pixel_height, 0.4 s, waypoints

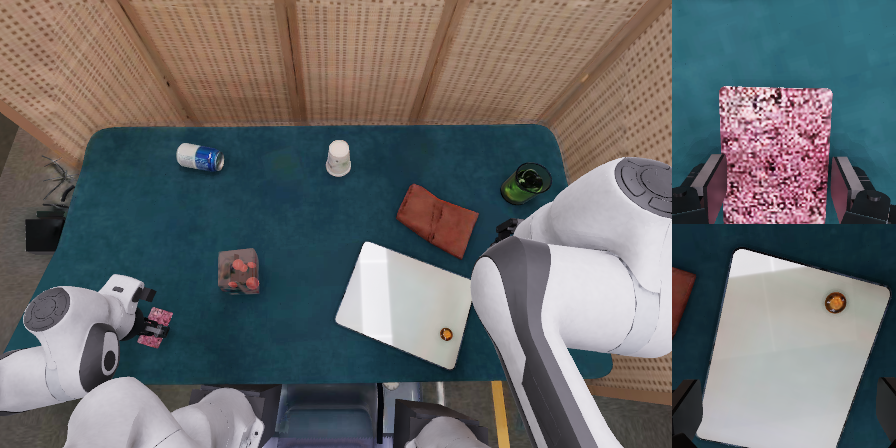R 266 605 136, -2 100 -2, -11 -2 -99, 85. L -455 883 77, 0 100 0, 97 0 -26, 52. Camera 904, -1 93 36, 100 1 0

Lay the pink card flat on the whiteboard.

L152327020500500500495
